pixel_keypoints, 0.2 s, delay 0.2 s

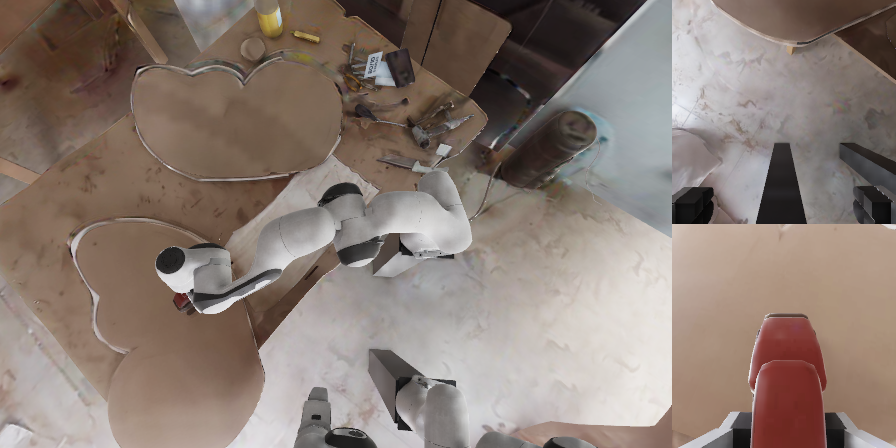R -465 203 1064, -21 41 89, -60 -77 21, 32. L -48 533 879, 1 24 97, 7 -97 24, 78. Camera 1289, 0 -25 -97

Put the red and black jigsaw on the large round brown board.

R351583512360601514357593507
